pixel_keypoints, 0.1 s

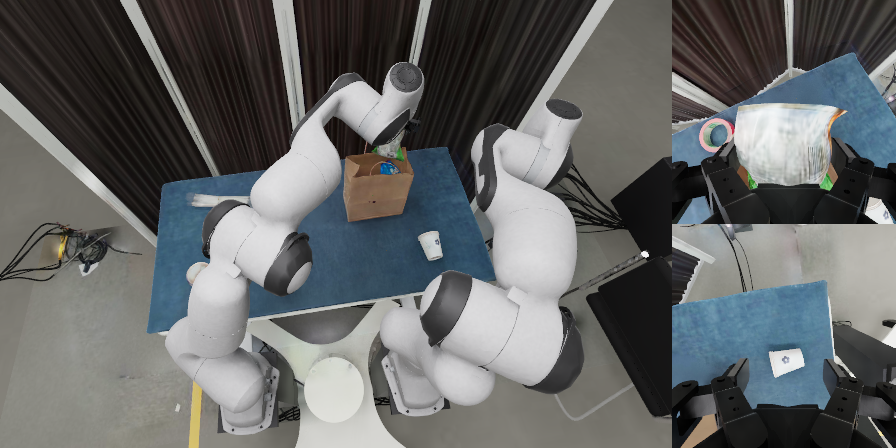R 449 -73 998, 1 47 89, -1 89 -47, 65. L 169 -286 1070, 8 5 100, 96 28 -9, 75. Camera 1202, -2 -47 -88

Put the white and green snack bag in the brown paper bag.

R681422500659439502665482498 L554356527567377526534365523
